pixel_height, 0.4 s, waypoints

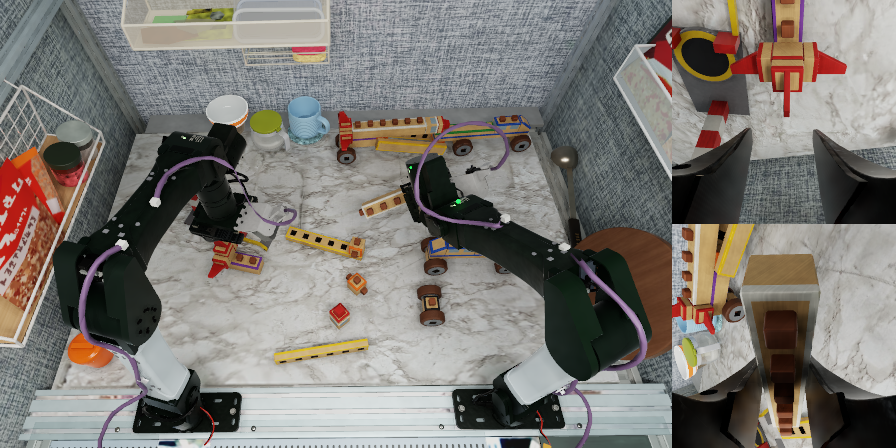R 153 723 539, 13 61 79, 39 70 -60, 32. L -260 707 441, -1 100 3, -24 3 -97, 49. Camera 859, -2 84 54, 100 2 0

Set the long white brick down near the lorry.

R437199092435502501468 L216229151500500500501
